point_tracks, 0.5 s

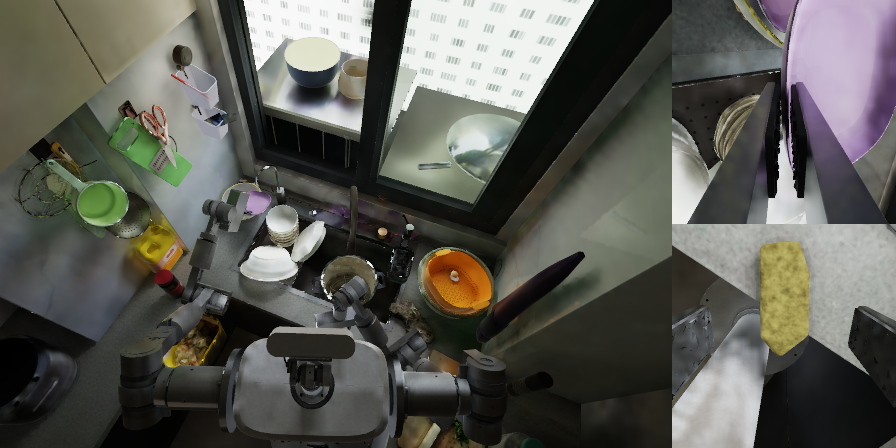R 9 406 1354, -2 54 84, 98 -17 14, 72. L -383 -49 1547, 20 3 98, 33 -94 -4, 5. Camera 1638, 2 -54 -84
0: (339.2, 320.2, 1.253)
1: (326.5, 332.3, 1.348)
2: (349.9, 327.2, 1.360)
10: (235.7, 211.0, 1.430)
11: (249.6, 210.1, 1.547)
12: (247.8, 215.4, 1.548)

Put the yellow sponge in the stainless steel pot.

0: (339.1, 320.4, 1.252)
1: (326.5, 332.6, 1.347)
2: (349.8, 327.2, 1.360)
10: (231.4, 202.7, 1.492)
11: (238.6, 201.6, 1.612)
12: (238.6, 206.0, 1.612)
